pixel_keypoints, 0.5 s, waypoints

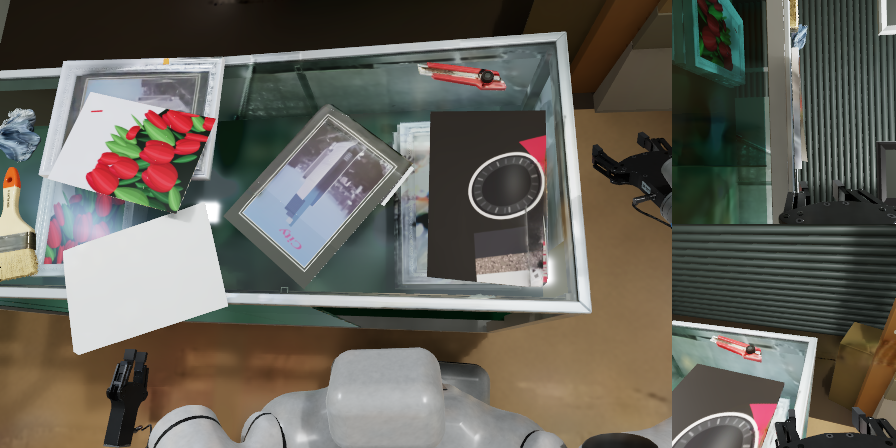R 423 -113 732, -10 -61 79, 96 -26 -8, 62. L -341 228 842, 7 -93 36, -14 -36 -92, 32. Camera 849, -15 -24 -96

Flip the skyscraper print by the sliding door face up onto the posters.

L297789538303678531317681525
